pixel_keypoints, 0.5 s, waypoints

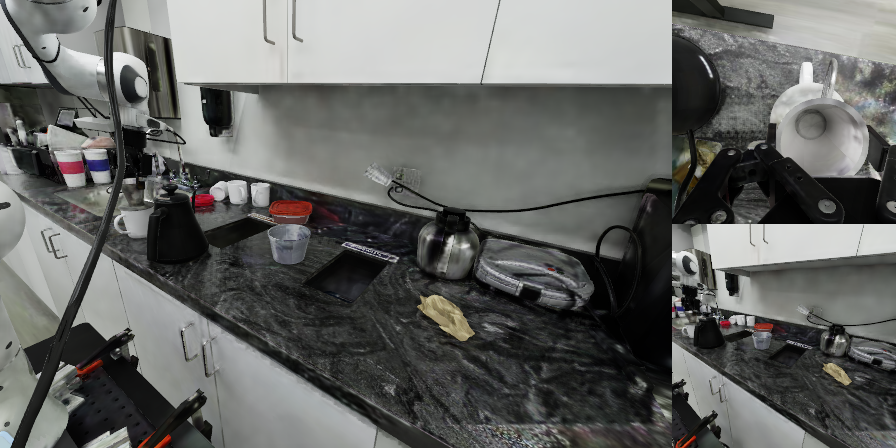R -605 -113 810, -13 97 20, -93 -19 33, 73. Camera 384, 6 -93 -36

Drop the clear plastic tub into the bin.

R295378493310445491284437497
